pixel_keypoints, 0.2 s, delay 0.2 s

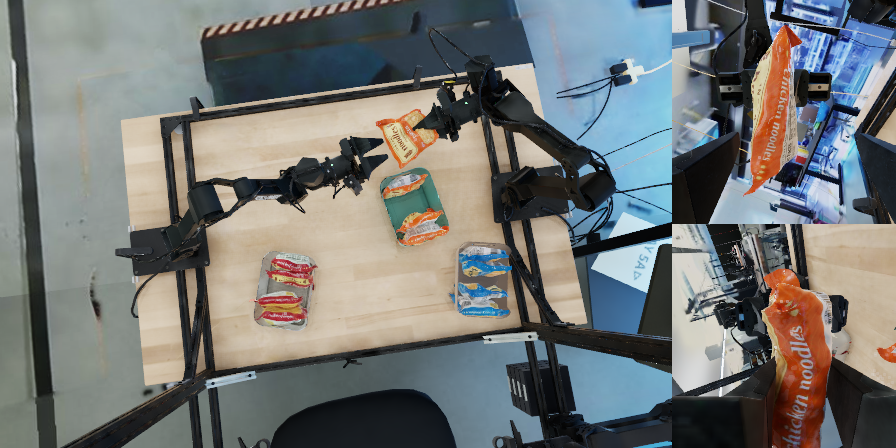R 197 -219 1234, -90 39 20, 32 28 91, 24. L 109 -180 1263, 92 -37 -9, 22 32 92, 79. Camera 1448, 0 -15 -99

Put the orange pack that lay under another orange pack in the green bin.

R631330497583360506584365488 L498418500546405502541375497
